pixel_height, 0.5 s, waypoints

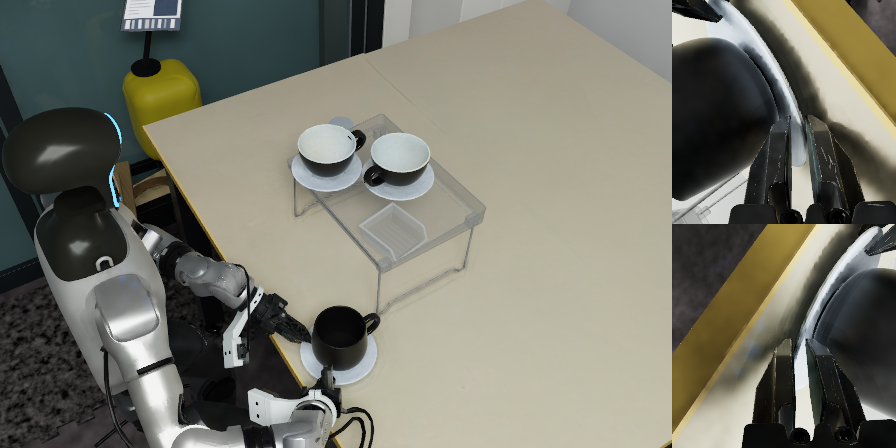R -6 1003 582, 15 59 79, -6 -80 60, 7. L -48 1004 666, 77 59 -25, -50 80 34, 8. Camera 1020, 0 73 68, 100 -1 0

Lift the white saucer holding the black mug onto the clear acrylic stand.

R326374031501500500493 L303332031499500500492
